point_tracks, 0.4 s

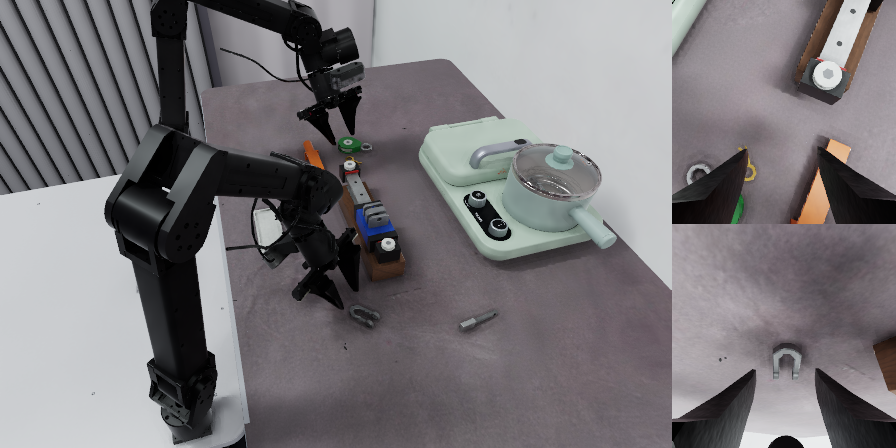R 19 122 786, 45 80 39, 55 -59 59, 44. L 13 -197 1014, 33 88 34, -77 46 -45, 52. Camera 687, -1 -70 -71
0: (314.6, 240.2, 0.738)
1: (337.0, 308.4, 0.767)
2: (356.7, 282.9, 0.804)
10: (323.2, 81.8, 0.973)
11: (329.1, 141.4, 0.998)
12: (353.9, 129.1, 1.030)

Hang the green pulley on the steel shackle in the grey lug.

0: (311.4, 239.7, 0.743)
1: (336.5, 308.0, 0.766)
2: (357.1, 282.4, 0.803)
10: (314.6, 85.2, 1.037)
11: (335.2, 137.1, 1.073)
12: (344.6, 120.4, 1.122)
